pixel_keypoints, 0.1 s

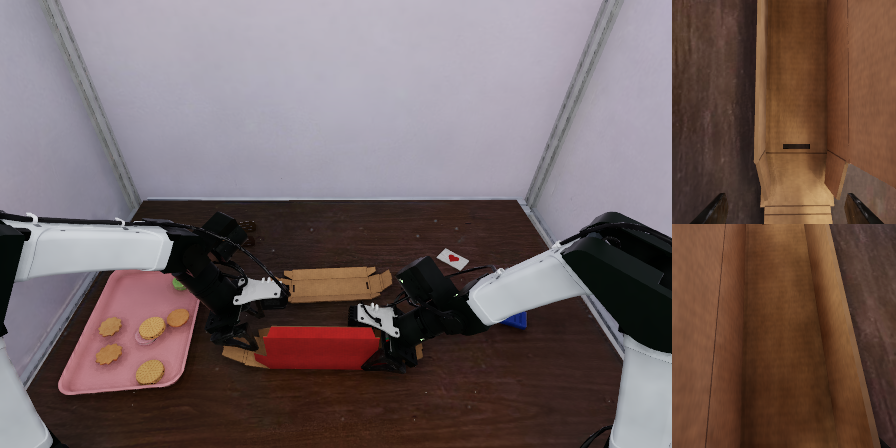R 60 244 726, -71 53 47, 4 -63 78, 63. L -151 197 706, 47 71 53, 0 59 -80, 71. Camera 665, 0 -77 -64

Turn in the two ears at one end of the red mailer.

R583653501533716508533663500 L377607492417697493426630497
